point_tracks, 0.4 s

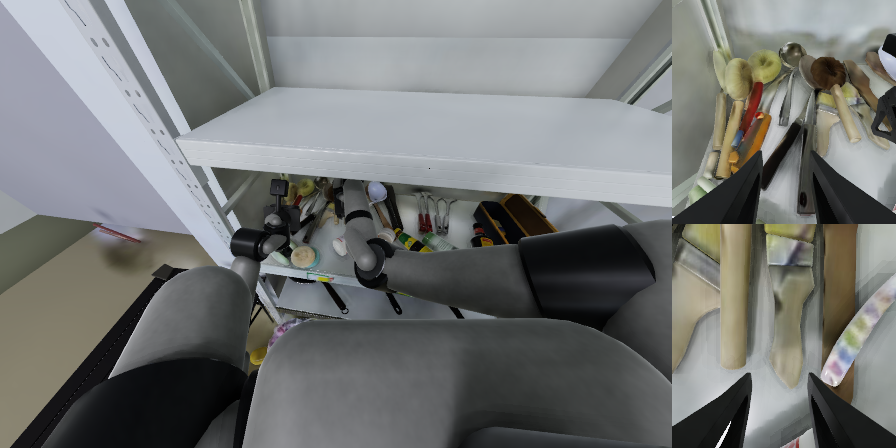R 44 -29 747, -2 44 90, 100 -5 5, 40. L -141 -46 607, 12 -37 92, 99 9 -9, 34. Base. Camera 563, 0 -70 -72
0: (349.6, 200.1, 0.639)
1: (339.4, 217.1, 0.746)
2: (354.5, 216.4, 0.749)
10: (277.1, 223.2, 0.496)
11: (300.6, 210.4, 0.604)
12: (284.3, 209.0, 0.609)
base: (0.000, 0.000, 0.000)

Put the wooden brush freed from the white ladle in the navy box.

0: (349.9, 201.7, 0.647)
1: (339.3, 218.2, 0.753)
2: (354.7, 217.9, 0.756)
10: (277.1, 223.2, 0.496)
11: (300.7, 210.4, 0.604)
12: (284.2, 208.9, 0.609)
